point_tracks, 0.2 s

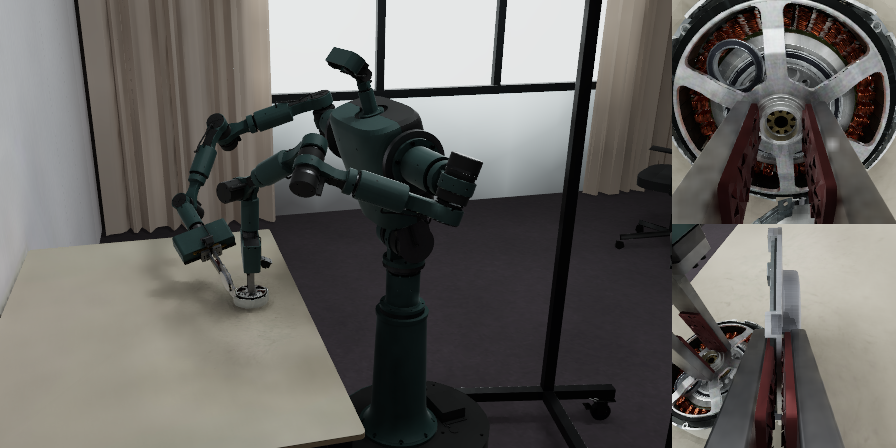R -309 117 1861, 50 65 -56, -86 35 -37, 2. L -228 166 1865, -3 94 33, 18 33 -93, 15. Base. Camera 844, 0 -94 -34
0: (202.4, 238.0, 1.929)
1: (223.9, 266.4, 1.865)
2: (216.5, 269.5, 1.858)
10: (250.3, 244.1, 1.825)
11: (251.2, 288.6, 1.849)
12: (250.4, 283.2, 1.881)
base: (0.000, 0.000, 0.000)

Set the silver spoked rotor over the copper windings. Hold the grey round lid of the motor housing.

0: (202.3, 238.0, 1.929)
1: (223.6, 266.5, 1.865)
2: (216.7, 269.3, 1.858)
10: (250.3, 244.6, 1.826)
11: (251.4, 290.2, 1.843)
12: (250.2, 282.6, 1.888)
